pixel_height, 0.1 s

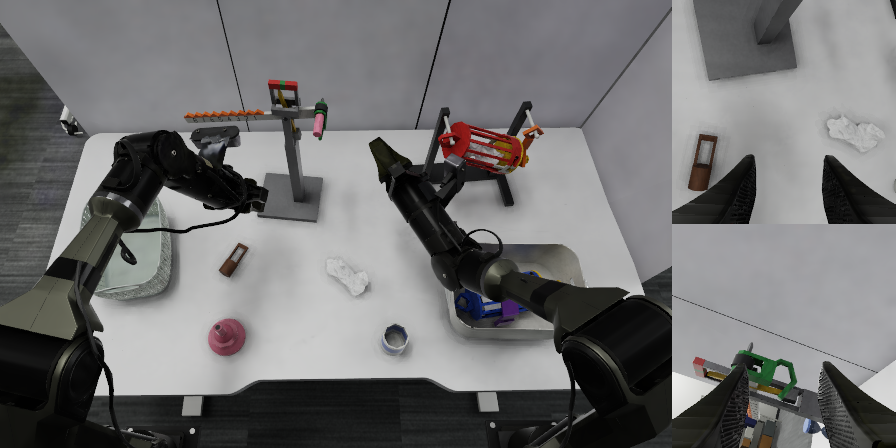R 72 591 440, -48 -7 87, 28 93 23, 39. L -147 640 371, 36 91 21, 92 -29 -27, 36. Camera 857, 0 89 46, 100 0 0

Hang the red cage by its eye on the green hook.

R388155257501501484501 L242219172494507512503
